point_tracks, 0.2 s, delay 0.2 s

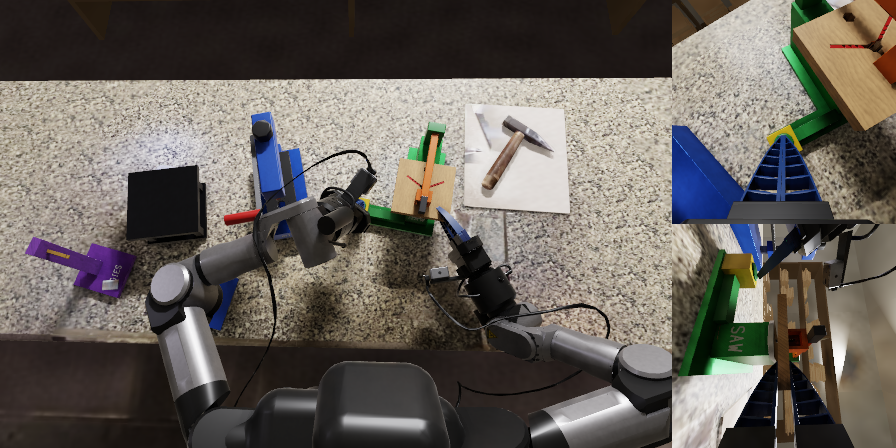R 241 -26 1011, -49 -83 25, -3 -27 -96, 14. L 55 -47 1063, 39 -22 89, 79 58 -20, 0. Camera 1083, -4 -28 -96
0: (471.8, 257.6, 0.981)
1: (440.4, 214.8, 1.027)
2: (443.3, 210.4, 0.994)
10: (340.0, 214.1, 0.956)
11: (362.5, 206.6, 1.061)
12: (355.9, 201.8, 1.065)

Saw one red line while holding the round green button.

0: (471.1, 266.0, 0.979)
1: (440.1, 222.1, 1.020)
2: (441.8, 219.6, 1.001)
10: (339.8, 215.3, 0.959)
11: (362.1, 208.2, 1.065)
12: (355.4, 203.5, 1.069)
